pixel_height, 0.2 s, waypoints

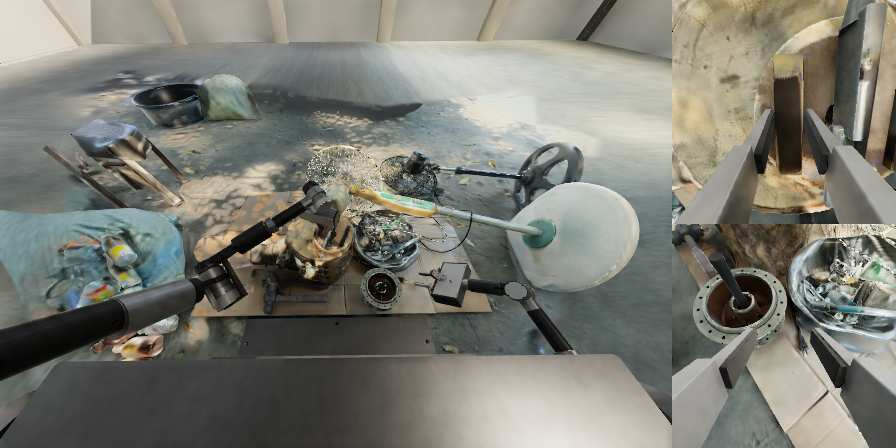R 337 742 298, -57 71 41, 58 0 82, 45. L -65 668 510, 5 97 24, 94 4 -35, 23. Base. Camera 953, 0 79 62, 100 1 0

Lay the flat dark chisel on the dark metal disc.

R420279211500500500499 L323227281500500500477 B500500500
